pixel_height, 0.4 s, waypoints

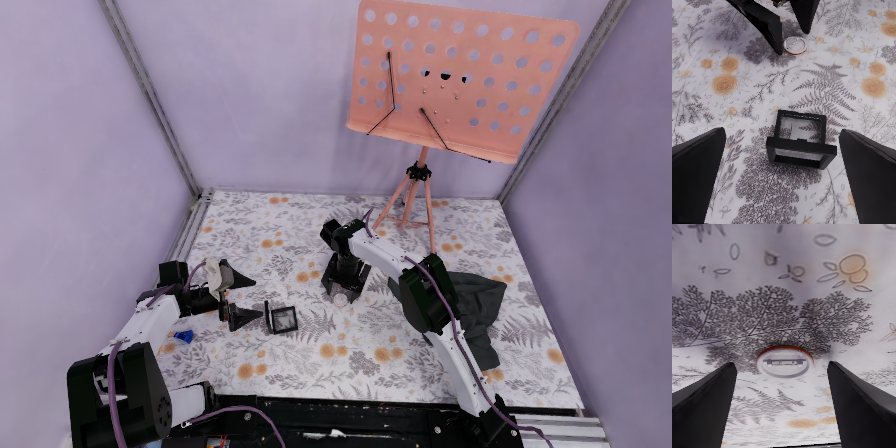R 27 856 440, 0 100 0, 93 0 -38, 69. L -197 733 367, 91 22 36, 36 0 -93, 84. Camera 875, 1 77 64, 100 -1 0

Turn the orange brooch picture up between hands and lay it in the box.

R342296008499499499501 L255297141499500500501
